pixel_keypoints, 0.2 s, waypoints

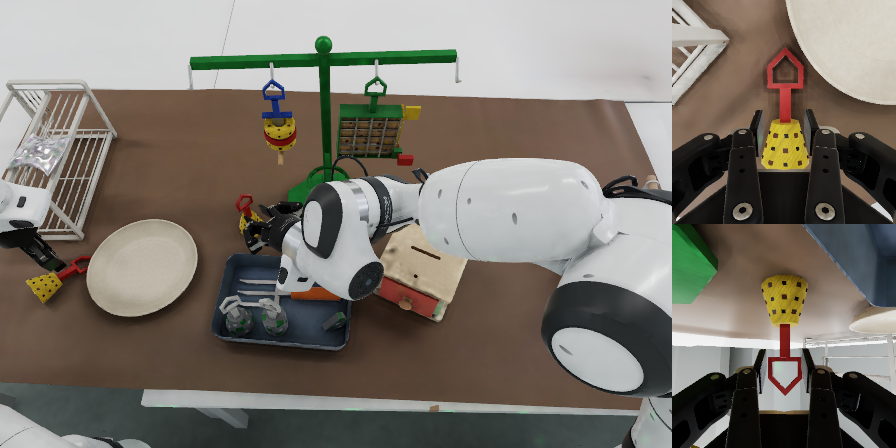R -164 -18 910, -61 -30 73, -72 59 -36, 36. L -564 72 880, 0 52 85, 74 57 -35, 38. Camera 856, 0 -52 -85

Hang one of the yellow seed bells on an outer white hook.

R447513517428474515406498516 L182509500228569499212540502
